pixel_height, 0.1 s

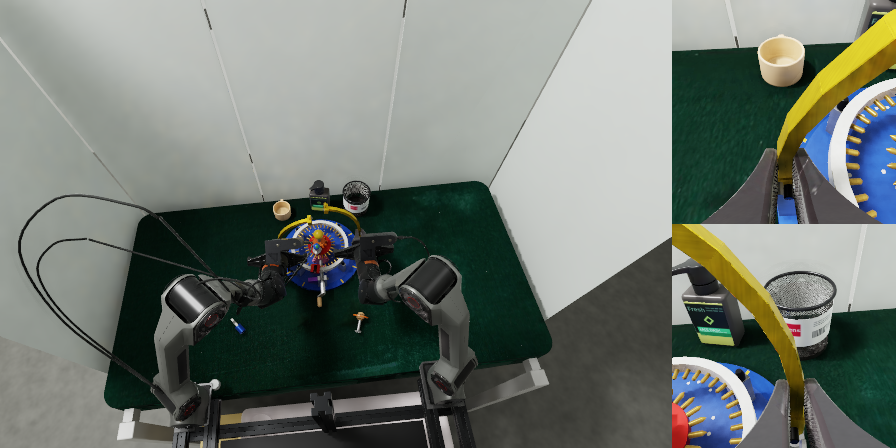R 55 922 543, -11 34 93, 99 3 10, 8. L -180 952 522, -8 50 86, 100 2 8, 8. Camera 1051, -1 85 53, 100 1 0

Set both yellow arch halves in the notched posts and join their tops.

R360236117500500500492 L279246098500500500492
